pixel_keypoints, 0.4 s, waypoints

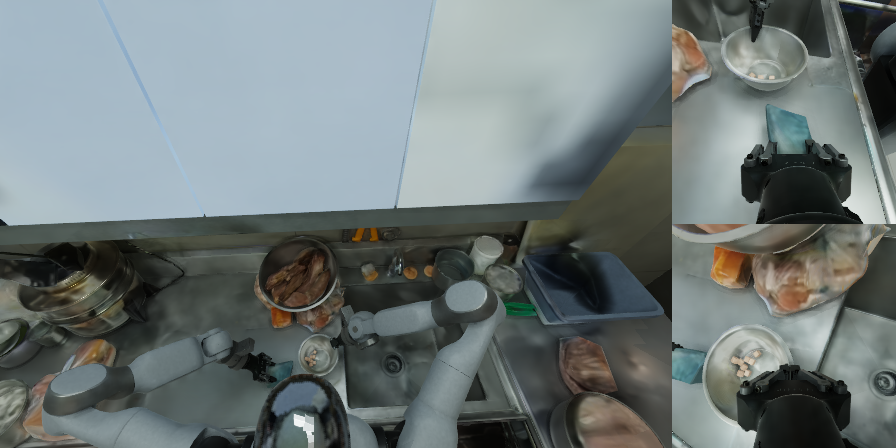R -11 477 1149, -32 53 79, 87 -15 46, 2. L -214 569 1103, 59 60 54, 9 62 -78, 39. Camera 1569, -1 -68 -73

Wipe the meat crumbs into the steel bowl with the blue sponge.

R508670502496681504499680500 L420709501443735505444716497
